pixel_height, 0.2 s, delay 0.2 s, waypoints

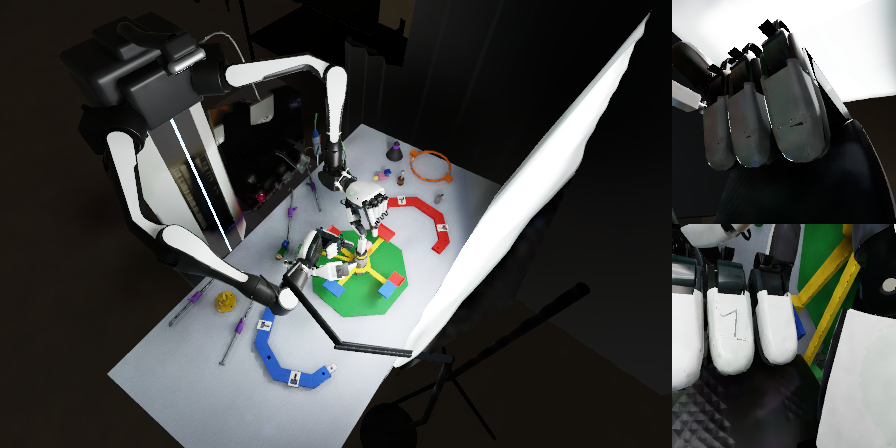R 41 901 475, 79 61 9, 10 2 -100, 42, tips 39 102 69, 40 35 75, 23 74 8, 39 72 -5, 53 72 -17. L 95 890 538, -13 39 -91, 59 -71 -38, 28, tips 30 -100 72, 31 -46 74, 20 -74 9, 32 -73 -5, 47 -73 -20. Camera 1024, 0 84 54, 100 0 0

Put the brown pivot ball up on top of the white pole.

R350254123499500501505t500499500i500500500 L373211163509480516514t500497501i500502501r500500500
